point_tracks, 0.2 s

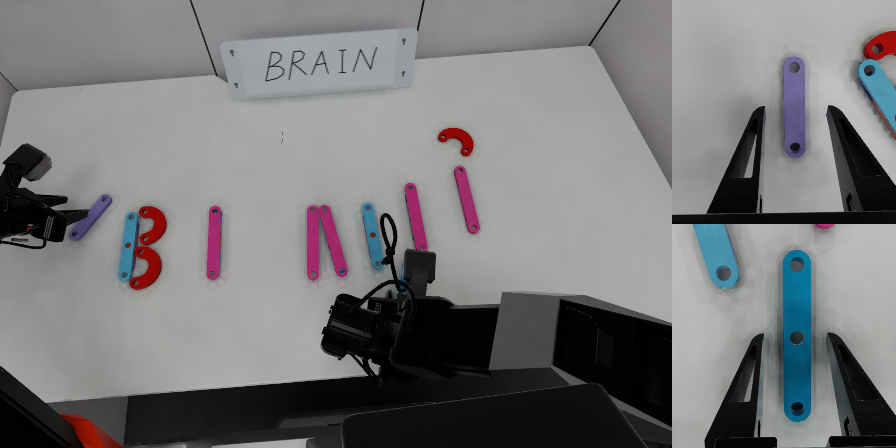R 110 120 704, 9 -24 97, 99 13 -6, 41. L -437 -25 729, 30 -17 94, 87 45 -19, 41. Camera 712, 0 -40 -91
0: (410.4, 336.2, 0.588)
1: (386.1, 296.7, 0.706)
2: (424.2, 302.1, 0.702)
10: (-3.4, 221.0, 0.616)
11: (85.0, 217.2, 0.723)
12: (56.8, 200.7, 0.735)

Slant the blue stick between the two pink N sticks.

0: (409.8, 337.6, 0.600)
1: (386.3, 298.8, 0.718)
2: (424.4, 304.3, 0.714)
10: (-3.2, 221.3, 0.616)
11: (85.2, 217.4, 0.723)
12: (56.8, 200.7, 0.735)
